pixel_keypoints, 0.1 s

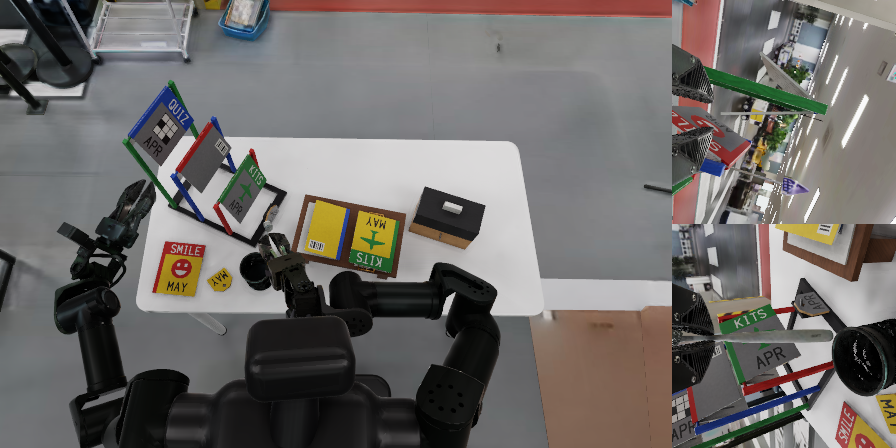R -165 31 1114, -41 -53 74, -91 25 -32, 6. L -482 -100 1151, 41 -87 27, 86 28 -43, 24. Camera 1315, 2 -37 -93

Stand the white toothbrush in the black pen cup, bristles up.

R430566496414520489408526492 L287503500317444501308440499
